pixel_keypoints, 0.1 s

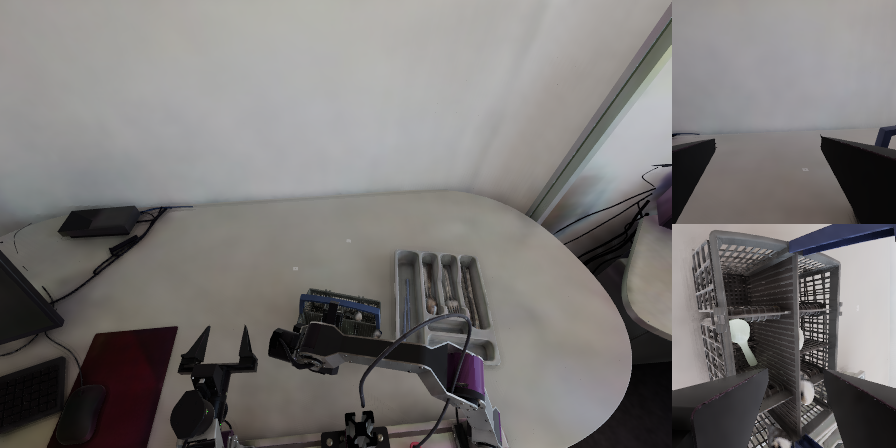R -5 265 761, 18 1 98, 18 -98 -2, 44. L -258 252 694, -3 -77 64, 100 -2 2, 87. Camera 906, -2 -66 -75

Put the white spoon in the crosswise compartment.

R484678501492671502496631500
